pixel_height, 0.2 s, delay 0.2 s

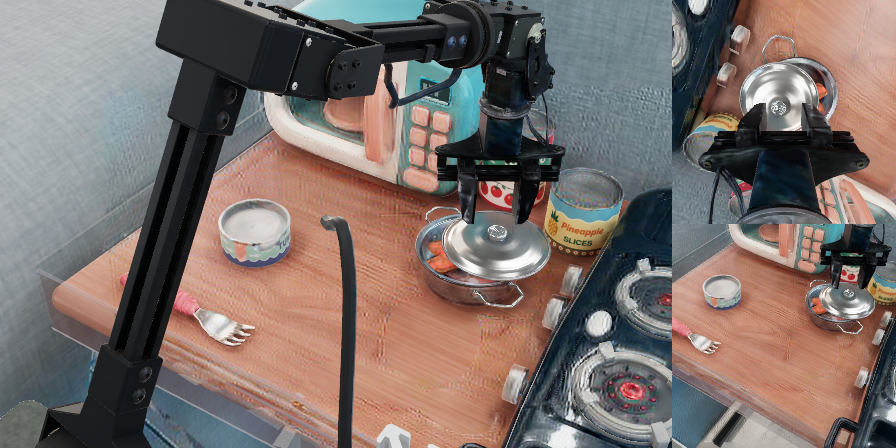R 133 471 612, 2 100 -2, -100 2 3, 34. Camera 552, 0 63 78, 100 0 0

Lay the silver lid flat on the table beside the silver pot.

R504212075500506501501
